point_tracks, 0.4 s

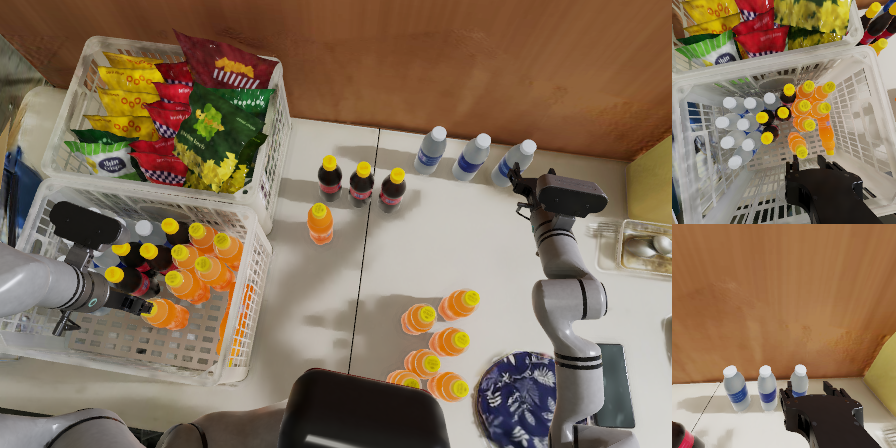R 381 -98 879, 16 -63 76, 98 18 -5, 63. L -339 129 760, 1 26 97, 94 33 -10, 42. Camera 1008, 0 -30 -95
0: (545.8, 211.4, 0.789)
1: (512.4, 169.5, 0.882)
2: (555.6, 177.0, 0.877)
10: (95.0, 293.4, 0.644)
11: (149.1, 308.1, 0.757)
12: (115.9, 295.1, 0.763)

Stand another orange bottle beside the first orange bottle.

0: (545.8, 211.4, 0.789)
1: (511.9, 169.4, 0.882)
2: (555.9, 177.0, 0.877)
10: (100.3, 296.9, 0.662)
11: (152.5, 311.4, 0.774)
12: (119.6, 298.4, 0.781)
